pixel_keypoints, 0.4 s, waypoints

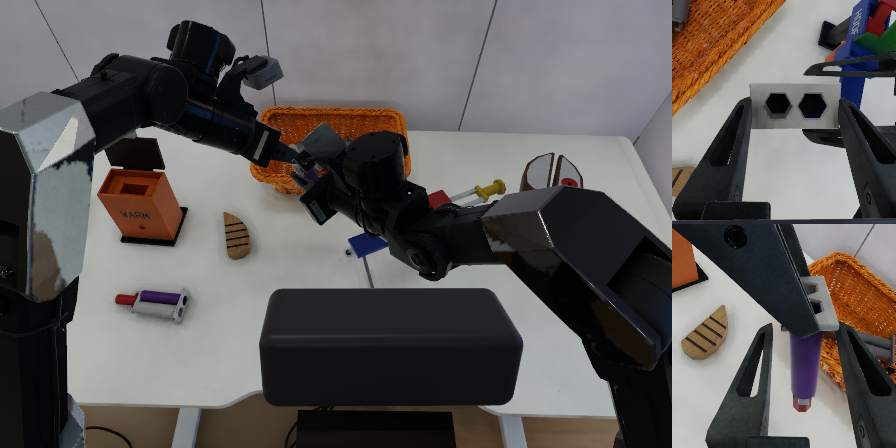R -41 -81 662, -61 -41 68, 70 -69 20, 39. L -67 -101 659, 68 18 71, 61 41 -68, 54. Camera 694, 0 -59 -80

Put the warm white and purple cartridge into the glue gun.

R516454530458421531471402522 L383354500466405506443386495
